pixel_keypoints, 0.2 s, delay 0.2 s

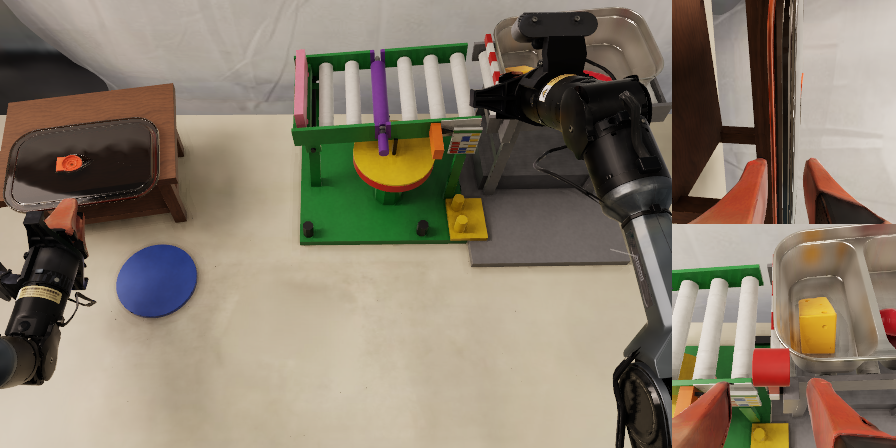R 238 -169 717, -2 -32 95, 100 -2 1, 43. L -380 -14 809, -3 -80 60, 0 -60 -80, 20. Camera 849, 0 -51 -86

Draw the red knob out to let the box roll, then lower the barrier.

R722316504662301503709299503 L213593500232474502241497498
